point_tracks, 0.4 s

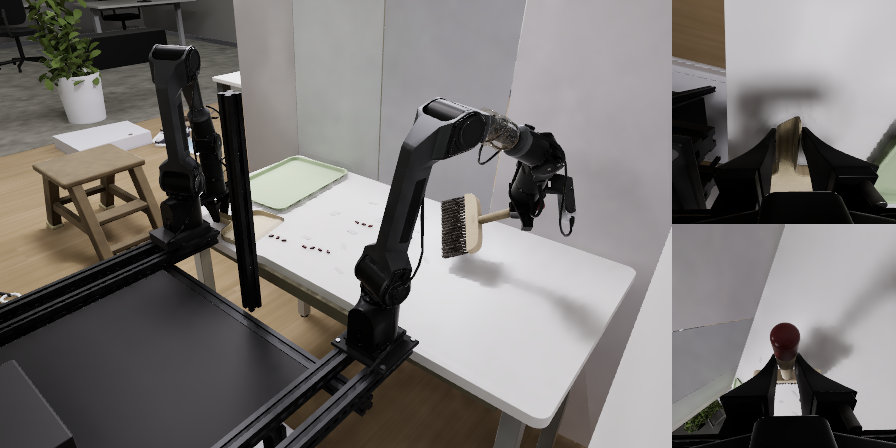R 410 -32 1118, 10 44 89, -10 90 -43, 20. L -336 -24 1423, 4 88 47, 46 -43 77, 31. Camera 688, 0 -87 -49
0: (530.7, 182.6, 1.011)
1: (516.5, 202.0, 1.127)
2: (517.6, 217.8, 1.110)
10: (213.2, 177.2, 1.366)
11: (225.2, 212.1, 1.442)
12: (213.8, 219.6, 1.403)

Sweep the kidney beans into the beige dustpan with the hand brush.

0: (498.6, 149.7, 1.092)
1: (498.8, 159.7, 1.206)
2: (501.9, 167.0, 1.201)
10: (213.2, 177.2, 1.366)
11: (225.3, 212.1, 1.443)
12: (213.8, 219.5, 1.403)
